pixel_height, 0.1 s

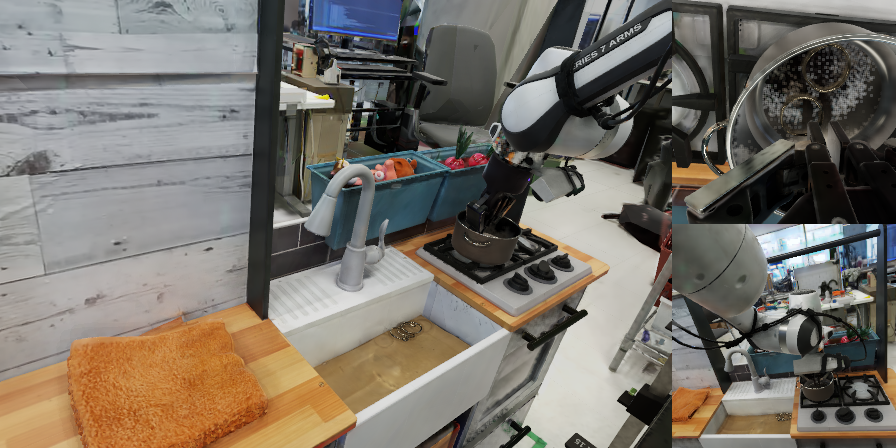R 311 351 727, -13 98 12, -73 -1 -69, 12. Camera 519, 6 44 89, 99 -13 0

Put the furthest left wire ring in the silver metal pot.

R477230183500500500506
